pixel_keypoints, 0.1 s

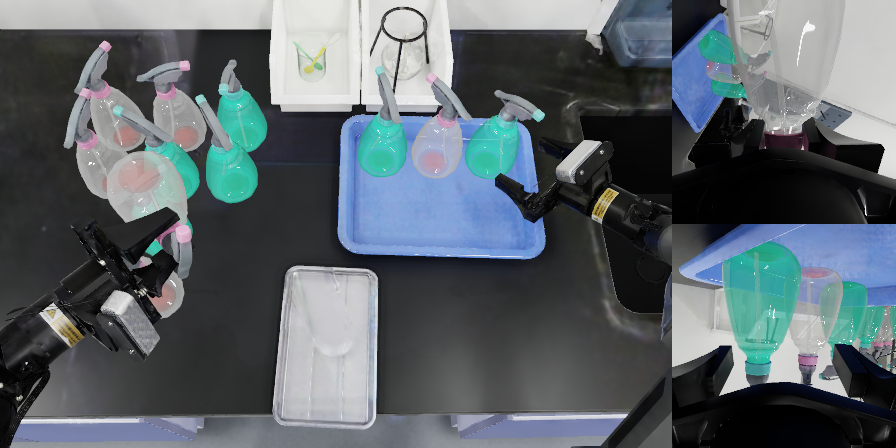R 300 -95 877, -64 -49 60, -73 64 -25, 86. L -180 10 613, 67 -60 43, -18 -70 -70, 31. Camera 860, 1 -44 -90

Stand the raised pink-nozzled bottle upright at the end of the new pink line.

R765453508720370510675423501 L194586496273455523285474484
